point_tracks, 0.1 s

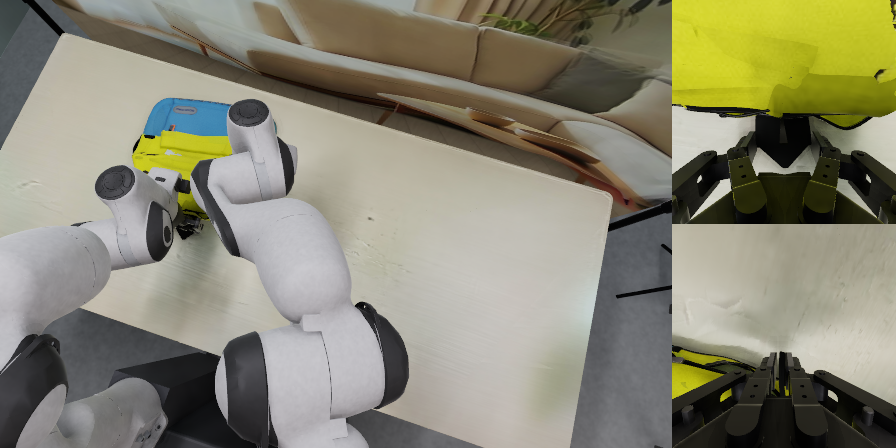R -188 -79 999, -11 35 93, -2 93 -35, 9. L -382 6 1011, 0 24 97, 98 21 -5, 55. Camera 1003, 0 -24 -97
0: (257.2, 169.3, 0.888)
1: (261.1, 187.0, 1.005)
2: (260.1, 197.7, 0.994)
10: (164.7, 213.7, 0.895)
11: (198.7, 229.3, 1.009)
12: (170.3, 223.1, 1.013)

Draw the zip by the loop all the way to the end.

0: (267.7, 164.0, 0.898)
1: (271.7, 179.5, 1.016)
2: (271.6, 187.0, 1.011)
10: (159.0, 213.1, 0.892)
11: (185.9, 227.5, 1.007)
12: (173.0, 224.0, 1.010)
